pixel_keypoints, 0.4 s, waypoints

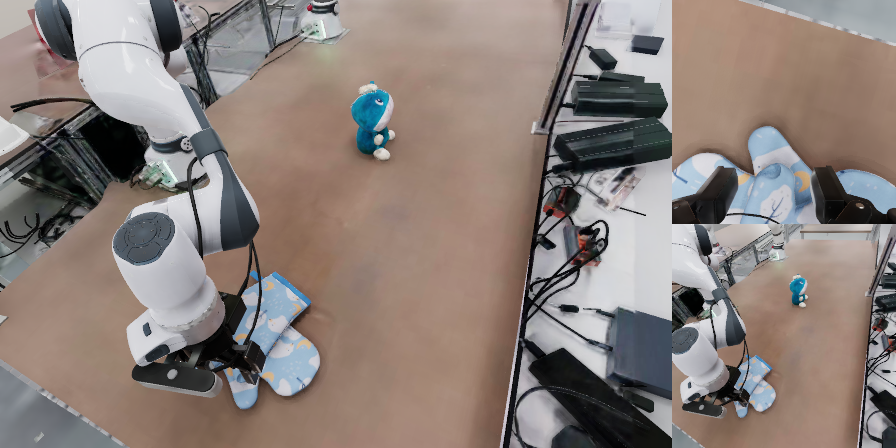R -190 275 671, 9 73 68, -98 -5 18, 58. Camera 740, -11 -65 -75

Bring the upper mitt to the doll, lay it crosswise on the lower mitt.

R387696556425744551386738548
